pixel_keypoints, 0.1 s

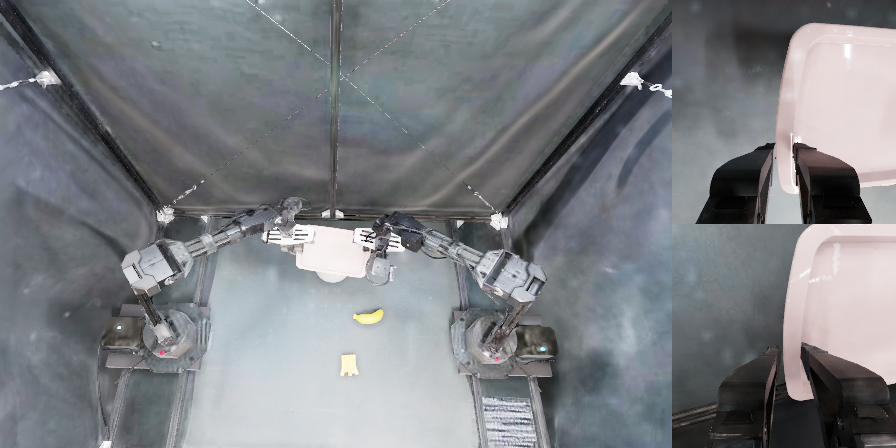R 101 79 1213, -23 41 89, -97 -20 -16, 13. L -116 84 1210, 20 47 86, 98 0 -22, 13. Camera 1250, 2 -45 -89

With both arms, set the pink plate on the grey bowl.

R544518504534542502528540504 L450516502466541503460542501
